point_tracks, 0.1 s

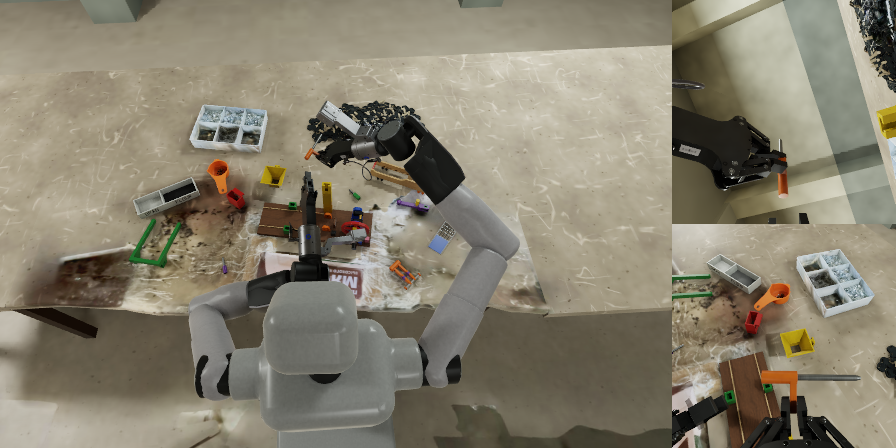R -42 -188 1066, -69 1 72, 43 -80 42, 6. L -76 -121 1040, -6 -95 32, -31 32 89, 21. Camera 1145, -1 -48 -88
0: (352.2, 148.7, 0.979)
1: (318.7, 158.8, 1.061)
2: (322.8, 152.1, 1.072)
10: (309.2, 221.0, 1.001)
11: (305.6, 182.0, 1.058)
12: (309.4, 175.4, 1.021)

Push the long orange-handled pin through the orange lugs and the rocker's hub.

0: (352.2, 148.3, 0.981)
1: (319.2, 157.7, 1.064)
2: (322.4, 152.4, 1.072)
10: (309.2, 221.1, 1.001)
11: (305.5, 182.1, 1.058)
12: (309.4, 175.4, 1.021)
